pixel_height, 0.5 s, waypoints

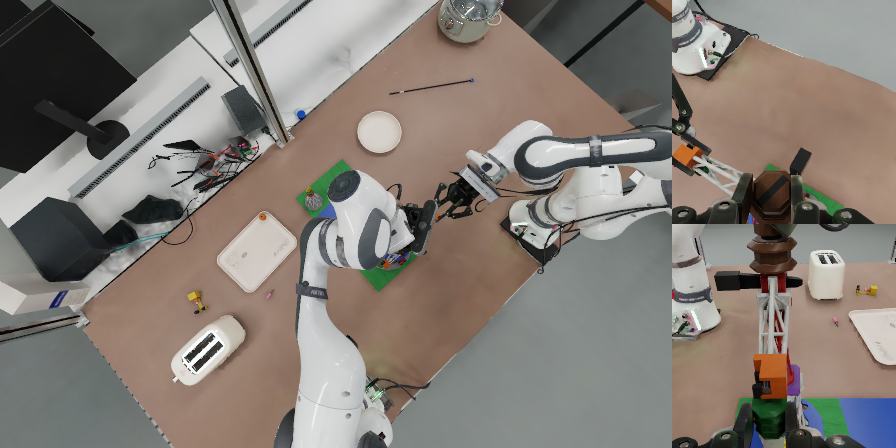R 311 848 146, -64 49 -59, -68 -1 73, 23. L 217 742 66, 60 77 -19, -31 1 -95, 25. Camera 1181, 0 99 14, 100 0 0

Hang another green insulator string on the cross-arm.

R435216329500501500477 L416237439500500500475
